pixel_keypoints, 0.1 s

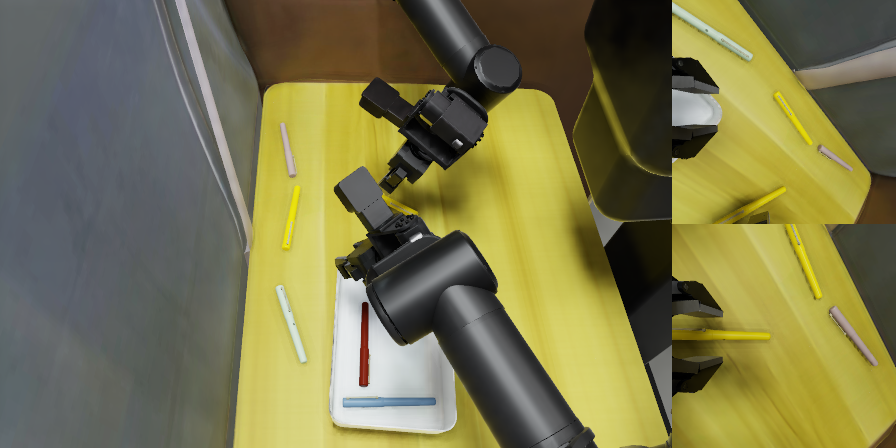R 99 -81 987, -32 33 89, 54 -70 46, 39. L 26 52 860, -39 7 92, 74 -56 36, 31. Camera 854, 0 -55 -84

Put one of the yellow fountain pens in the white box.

R587385510548448507564412509 L512518522508507523475528528
